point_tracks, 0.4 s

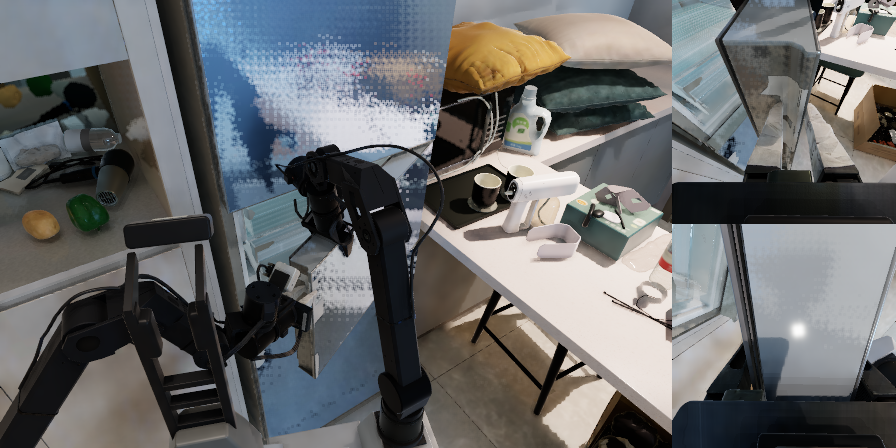R -7 48 1049, 12 60 79, 83 38 -41, 71. L -59 138 954, 47 -32 82, 87 31 -38, 23. Camera 709, 0 -77 -63
0: (325.7, 211.9, 0.955)
1: (316.3, 237.8, 1.068)
2: (350.4, 254.3, 1.030)
10: (271.9, 322.8, 0.856)
11: (316.0, 297.1, 0.946)
12: (297.6, 289.2, 0.962)

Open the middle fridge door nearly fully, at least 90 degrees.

0: (311.7, 201.5, 0.964)
1: (297.5, 222.1, 1.086)
2: (339.5, 247.9, 1.037)
10: (249.0, 310.5, 0.878)
11: (292.7, 286.6, 0.969)
12: (284.3, 282.3, 0.978)
